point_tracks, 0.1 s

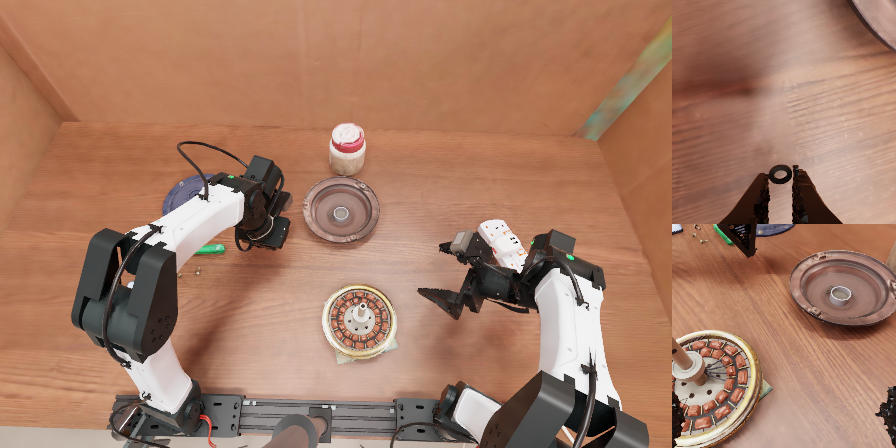R 184 84 683, -76 -13 63, 49 -75 44, 96. L -135 43 837, 16 39 91, 95 18 -24, 10. Camera 825, 1 -48 -88
0: (503.1, 284.9, 0.607)
1: (422.9, 295.7, 0.657)
2: (446.5, 245.0, 0.708)
10: (258.0, 222.1, 0.728)
11: (282.6, 244.0, 0.833)
12: (270.6, 241.4, 0.841)

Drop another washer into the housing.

0: (503.0, 284.9, 0.607)
1: (422.7, 296.1, 0.657)
2: (446.5, 244.9, 0.708)
10: (293.2, 205.4, 0.735)
11: (312.5, 224.6, 0.844)
12: (302.4, 222.3, 0.850)
